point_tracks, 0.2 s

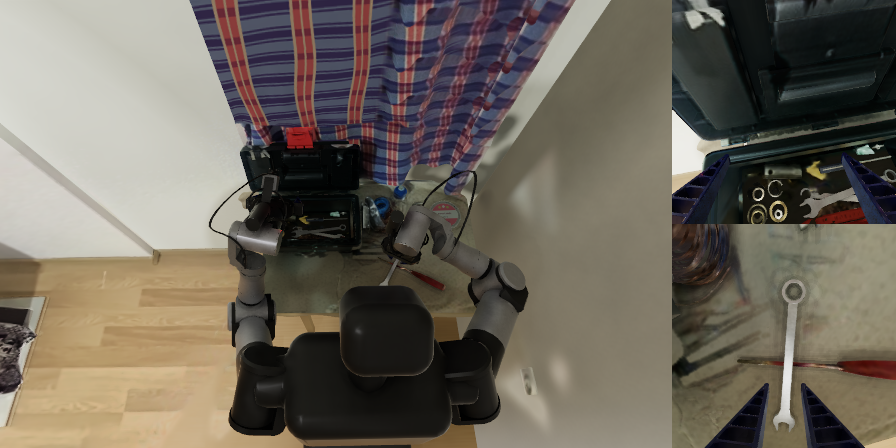R 200 118 1186, 2 30 95, 90 41 -15, 31. L -173 -86 1127, 10 -47 88, 99 13 -4, 103. Camera 1185, -1 -43 -90
0: (402.6, 251.2, 1.072)
1: (389.6, 256.4, 1.190)
2: (404.0, 263.0, 1.182)
10: (270.9, 213.5, 1.022)
11: (300.2, 199.0, 1.125)
12: (261.5, 193.9, 1.130)

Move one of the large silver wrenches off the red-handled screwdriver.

0: (401.9, 251.6, 1.079)
1: (389.4, 258.6, 1.196)
2: (403.5, 265.4, 1.186)
